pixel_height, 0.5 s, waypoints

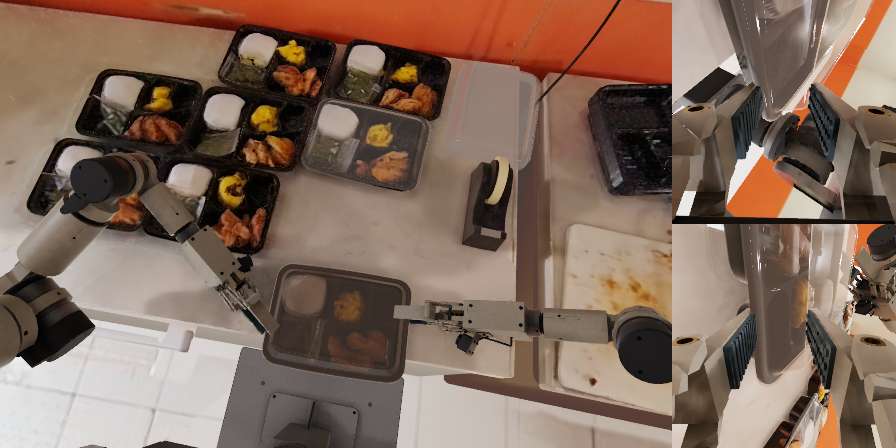R 113 691 102, -85 51 13, -50 -86 8, 33. L -120 692 87, 60 42 -68, 50 -86 -8, 32. Camera 764, -1 94 35, 100 1 0

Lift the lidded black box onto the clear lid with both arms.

R418272126504509499490 L268279126510486499494
